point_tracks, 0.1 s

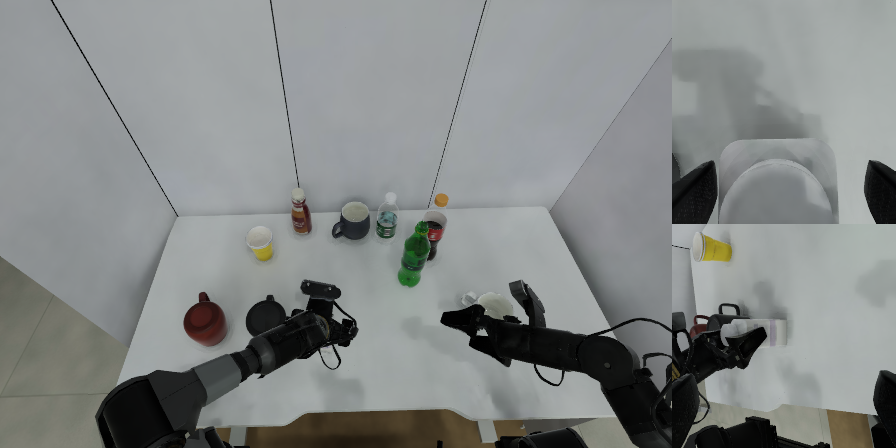R 233 195 634, -64 6 77, 66 56 50, 100. L -26 231 787, 12 23 97, 97 16 -16, 83. Camera 844, -2 -63 -78
0: (533.9, 344.0, 0.542)
1: (447.1, 316.7, 0.604)
2: (478.1, 343.1, 0.664)
10: (315.4, 328.8, 0.671)
11: (346.7, 330.2, 0.779)
12: (302.9, 320.9, 0.795)

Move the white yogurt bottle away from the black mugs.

0: (534.0, 344.0, 0.542)
1: (447.1, 316.7, 0.604)
2: (478.0, 343.2, 0.664)
10: (313.9, 330.1, 0.675)
11: (336.6, 330.0, 0.786)
12: (309.0, 324.3, 0.796)
